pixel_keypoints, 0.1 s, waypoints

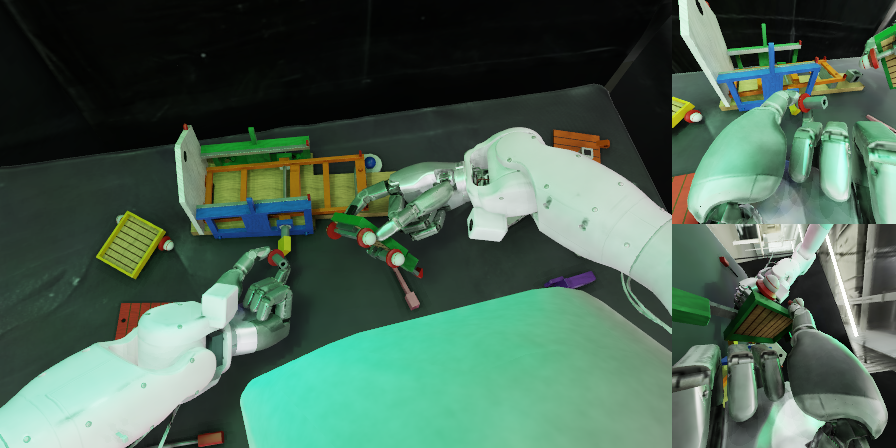R 49 13 703, -67 69 -28, 48 11 -87, 68, tips -55 -58 201, -57 -145 201, -25 -78 97, -5 -81 92, 14 -86 82. L -95 47 769, 33 -87 37, 72 49 49, 15, tips -43 82 193, -44 106 193, -27 76 99, -5 78 94, 13 84 84. Camera 799, 0 -42 -91

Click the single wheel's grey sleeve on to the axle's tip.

R589429499521509492550519509t500501500i500500500 L426660502457551499447542509t500500500i500500500l500500500
